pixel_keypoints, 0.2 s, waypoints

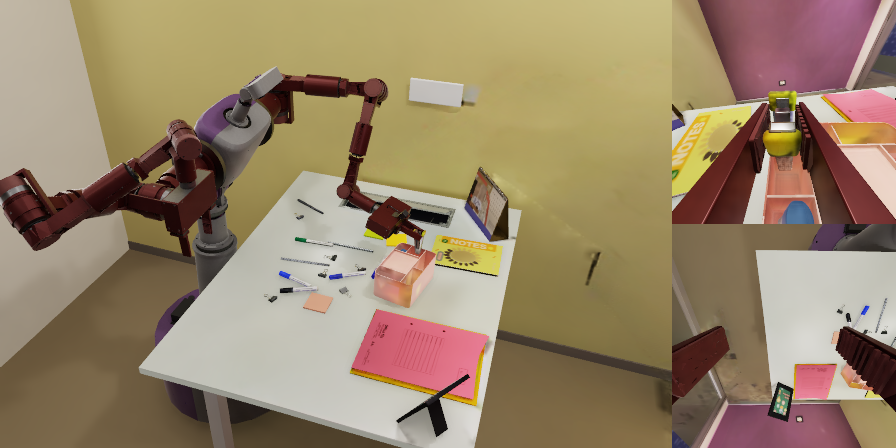R -344 40 1470, 0 82 57, 34 -54 77, 92. L 272 34 1931, 82 49 -29, -53 48 -70, 20. Camera 1279, 0 -83 -56

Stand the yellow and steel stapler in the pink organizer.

R356463500351543500374506500 L552494504580524505584517502
